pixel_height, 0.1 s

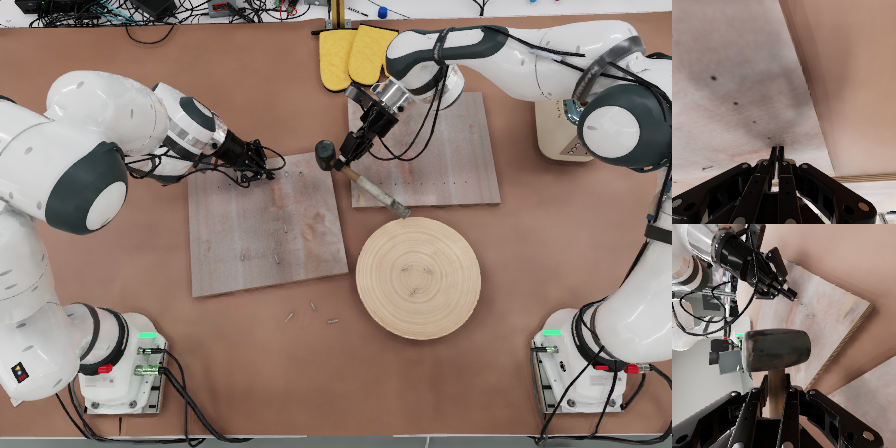R -17 907 496, -64 51 -57, 33 86 39, 25. L -208 1003 522, 59 80 -13, 23 -1 97, 6. Camera 1034, -3 93 35, 100 3 0

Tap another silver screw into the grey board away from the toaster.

R340166127500500500476 L269173045499500500511
